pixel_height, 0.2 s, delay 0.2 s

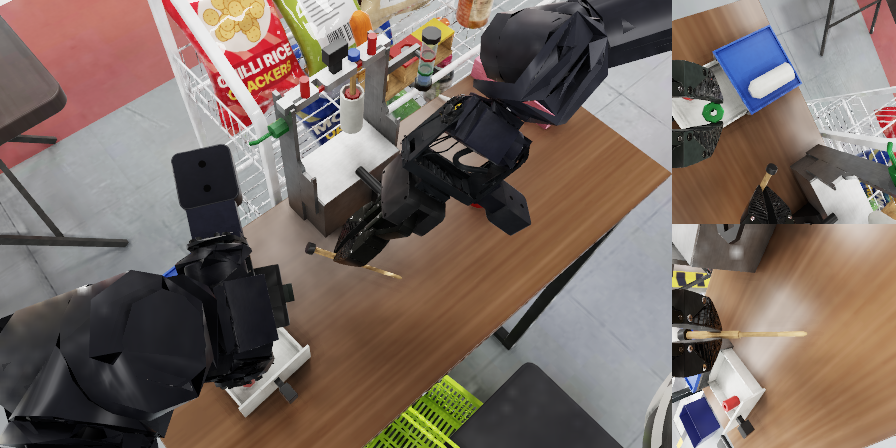R 1 661 327, -57 81 -14, -3 -19 -98, 7. L -101 595 240, -9 91 40, 98 0 21, 21. Camera 774, -1 87 49, 100 1 0

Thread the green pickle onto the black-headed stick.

R330243137450552516493 L284231282502504500479
